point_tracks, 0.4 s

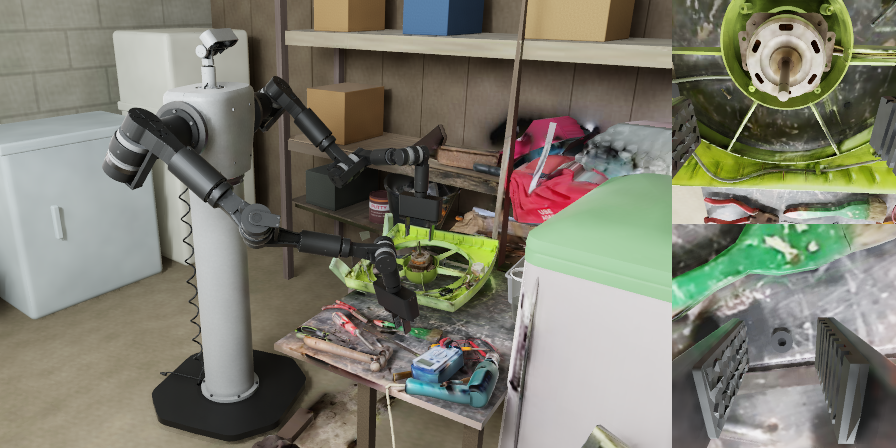R 195 298 1768, 23 85 48, 59 27 -76, 31. L 285 36 2074, 1 94 35, 84 18 -50, 80. Camera 936, 0 -94 -34
0: (395.1, 293.8, 1.710)
1: (396.9, 323.0, 1.787)
2: (408.8, 329.9, 1.748)
10: (420.6, 201.3, 2.032)
11: (432.8, 237.4, 2.049)
12: (406.1, 231.9, 2.099)

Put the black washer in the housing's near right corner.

0: (395.5, 296.8, 1.714)
1: (397.3, 325.8, 1.791)
2: (408.9, 332.7, 1.753)
